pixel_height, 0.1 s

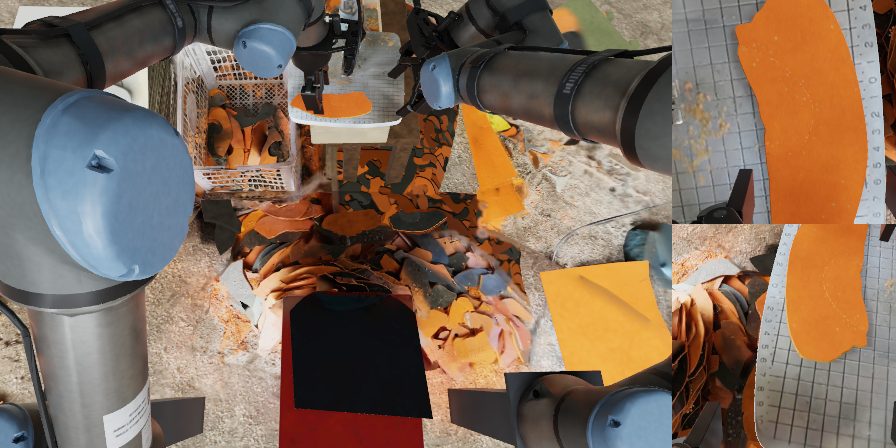R 127 714 540, -55 83 -8, -14 0 99, 87. L -22 730 548, 13 99 -2, -14 -1 -99, 68. Camera 758, 1 94 35, 100 -1 0

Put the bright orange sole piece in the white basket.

R397095048500500500501 L322098026501500504499
